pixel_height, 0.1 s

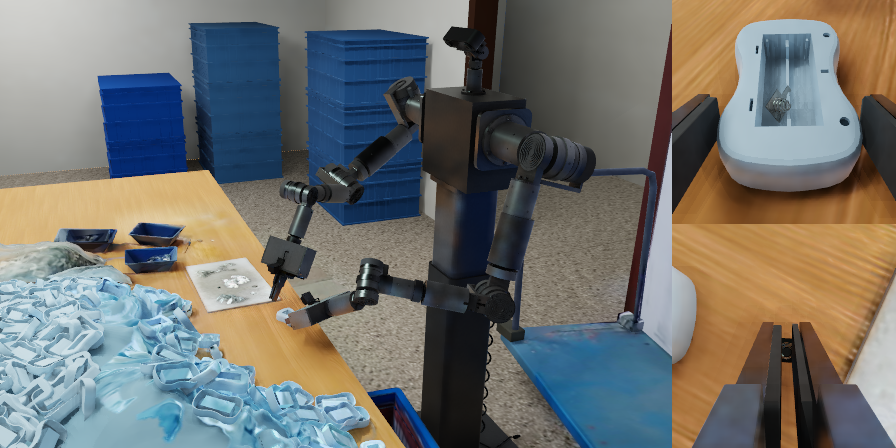R -174 830 1689, -33 85 -40, -75 2 67, 4. L -104 846 1591, -59 51 63, 73 0 68, 51. Camera 867, 0 34 94, 100 0 0

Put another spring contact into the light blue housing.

R288304043496482506496 L297317021500500500485
